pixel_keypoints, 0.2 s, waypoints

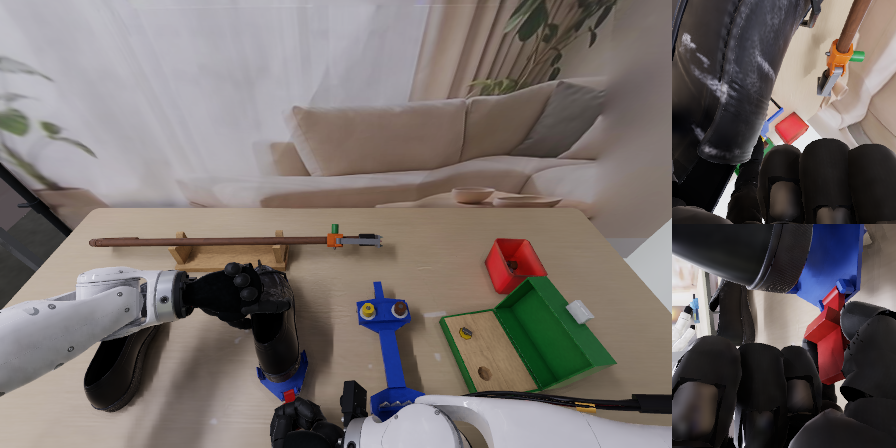R -75 314 472, -20 13 97, 96 -17 22, 22, tips -9 -134 200, 9 -163 201, -4 -124 119, -5 -129 104, 21 -117 96. L -135 158 550, 37 60 71, 86 -50 -2, 62, tips -38 116 207, -12 191 202, -4 128 108, 4 136 94, 15 128 80. Camera 622, -1 -70 -72

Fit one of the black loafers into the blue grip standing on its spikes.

R460848500450780505462774495t500500500i500500500m500500500r500500500l500500500 L392572507440608507423623505t500500500i500500500l500500500
